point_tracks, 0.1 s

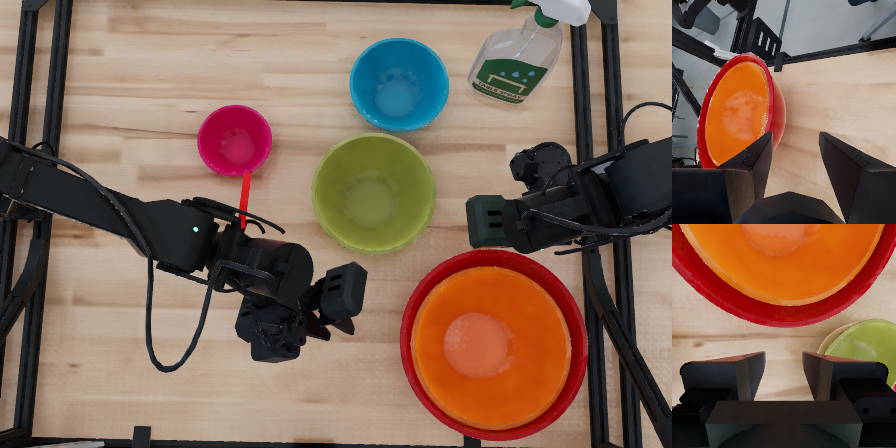R 230 10 787, -27 18 94, -96 2 -28, 35. L 0 134 747, 62 55 55, -77 29 58, 36. Camera 929, 1 -18 -98
0: (565.3, 214.4, 0.674)
1: (525.6, 231.2, 0.795)
2: (489.4, 232.2, 0.779)
10: (271.0, 282.6, 0.681)
11: (319.3, 333.3, 0.763)
12: (352.8, 325.3, 0.731)

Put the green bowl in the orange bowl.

0: (524.3, 177.6, 0.694)
1: (489.5, 199.6, 0.815)
2: (453.3, 197.0, 0.799)
10: (220.0, 261.4, 0.685)
11: (273.1, 313.4, 0.769)
12: (304.7, 304.5, 0.737)
